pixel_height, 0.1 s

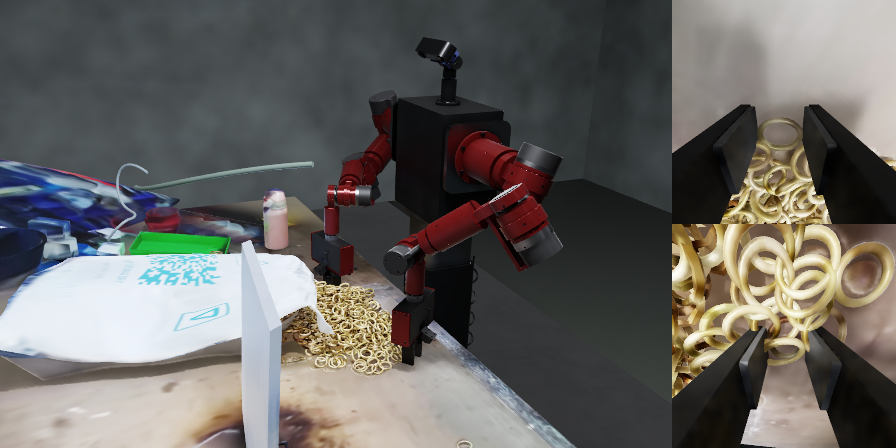R -12 833 1764, 0 100 0, -57 0 82, 28. L 179 835 1387, 0 100 0, -50 0 -87, 32. Camera 847, 0 34 94, 100 0 0

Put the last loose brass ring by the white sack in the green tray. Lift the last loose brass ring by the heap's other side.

R332286013500500500494 L412355012500500500491
